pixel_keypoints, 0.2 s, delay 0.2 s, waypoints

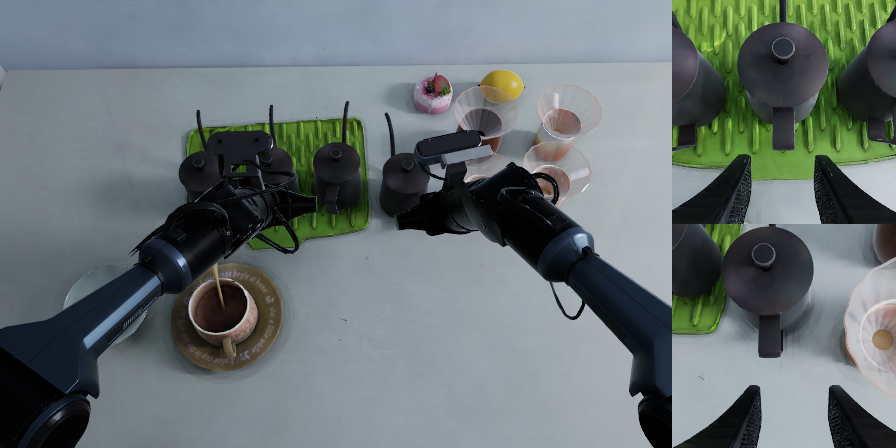R 150 -20 809, -8 0 100, 97 -22 8, 36. L -105 -33 825, 3 -13 99, 100 -3 -3, 36. Camera 862, -4 -44 -90

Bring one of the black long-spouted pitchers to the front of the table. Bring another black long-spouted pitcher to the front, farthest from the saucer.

R619464507578480506613468505 L412477498447464498405465498
